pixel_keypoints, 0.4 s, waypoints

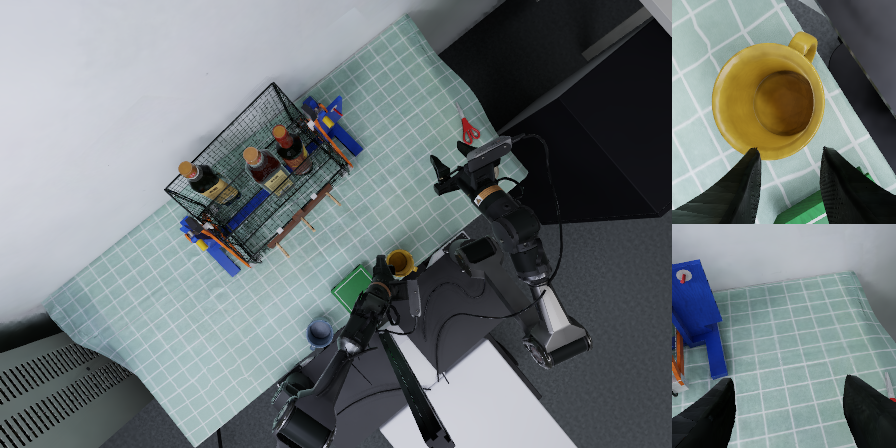R 241 -151 803, -37 -70 61, 89 -46 2, 59. L 141 133 984, 30 -20 93, 13 98 17, 30. Camera 1085, 0 -4 -100

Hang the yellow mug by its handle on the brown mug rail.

R645449500594409500628382500 L550601496559596497559564497
